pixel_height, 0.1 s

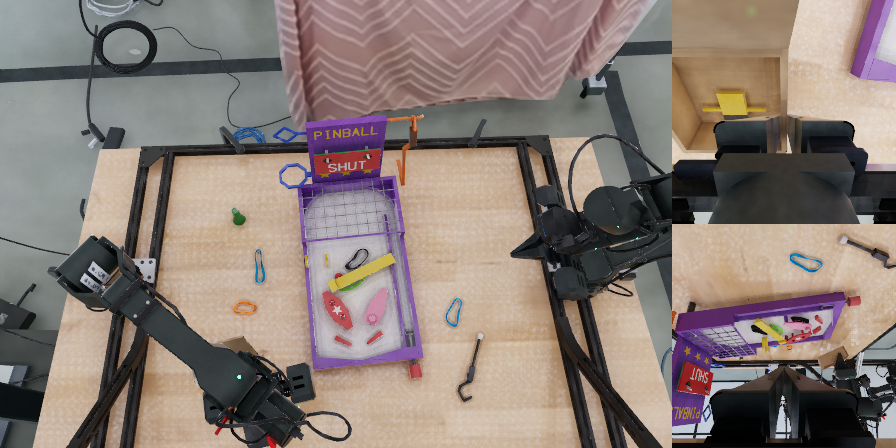R 300 776 312, -72 69 -1, 1 -1 -100, 0. L -139 933 98, 9 100 3, 97 -9 21, 5. Camera 997, -2 90 43, 100 2 0

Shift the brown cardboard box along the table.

R518254221 L248401057480499501495
